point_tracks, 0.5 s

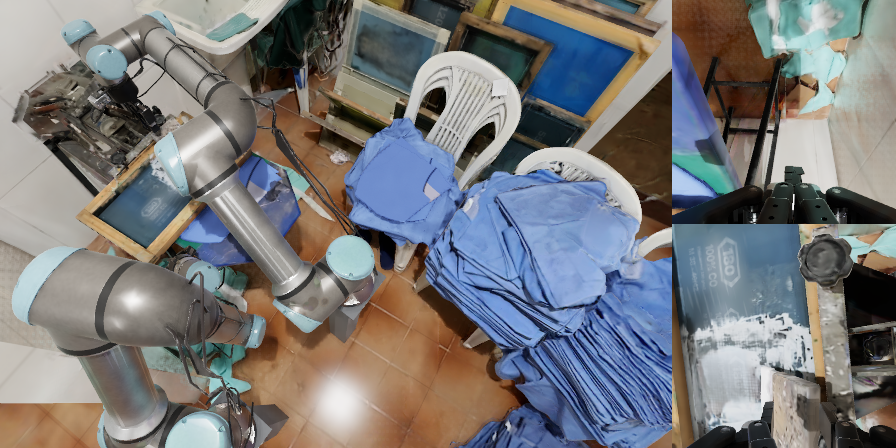R -577 -306 1185, 19 54 82, -76 -44 47, 41. L -492 113 1139, -60 -5 80, -53 77 -35, 0. Camera 1081, 0 -42 -91
0: (126.3, 94.2, 1.087)
1: (156.4, 128.9, 1.171)
2: (146.0, 122.7, 1.199)
10: (183.1, 267.6, 1.043)
11: (169.6, 264.5, 1.135)
12: (174.1, 259.2, 1.142)

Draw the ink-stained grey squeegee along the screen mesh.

0: (126.6, 94.8, 1.091)
1: (156.6, 129.4, 1.174)
2: (146.3, 123.3, 1.203)
10: (183.2, 267.9, 1.043)
11: (169.7, 264.7, 1.135)
12: (174.2, 259.4, 1.142)
